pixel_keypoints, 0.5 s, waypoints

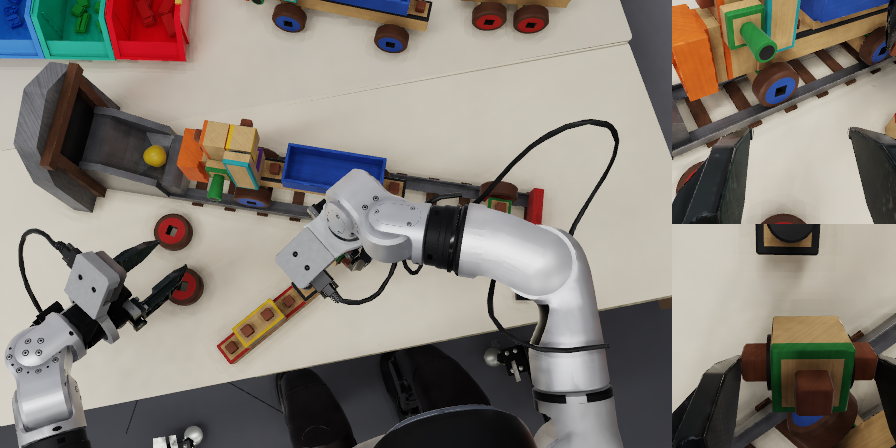R 3 28 749, -12 31 95, -66 -73 16, 58. L -202 42 690, 61 -58 54, 76 60 -23, 43. Camera 822, 0 -23 -97

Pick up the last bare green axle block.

R580458359516554344506509343 L292687492387584478341527426
